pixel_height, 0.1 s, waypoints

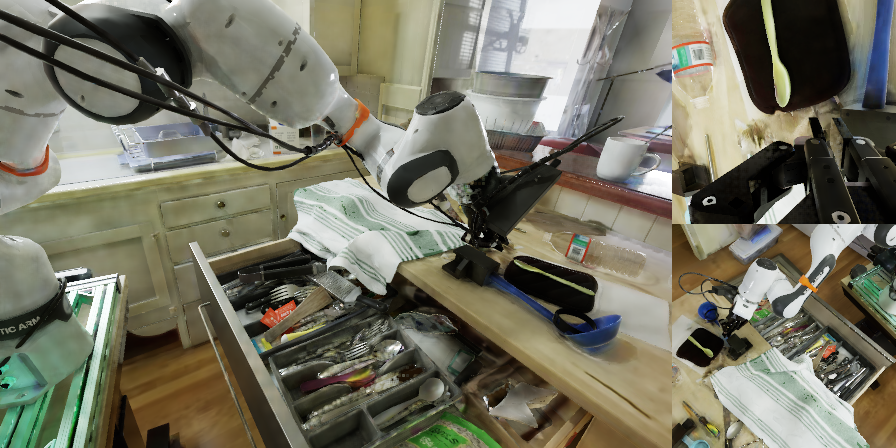R 345 323 579, 57 79 23, -68 61 -40, 13. Camera 417, 2 45 89, 100 -4 0

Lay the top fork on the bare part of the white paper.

R471237103506516508499
